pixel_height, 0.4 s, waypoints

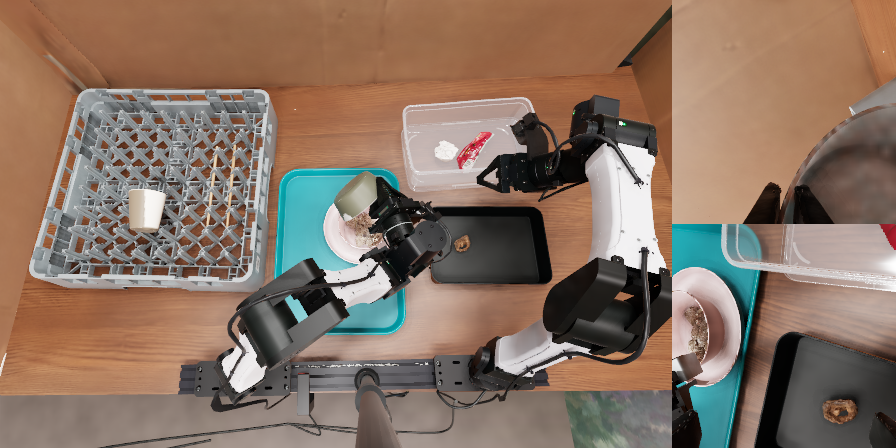R 294 702 329, -50 84 22, 87 46 20, 68. L 68 730 336, -32 9 94, -48 84 -24, 8. Camera 914, -3 95 32, 100 3 0

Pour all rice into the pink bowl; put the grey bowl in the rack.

R496180212500500500501 L377190171495500512492
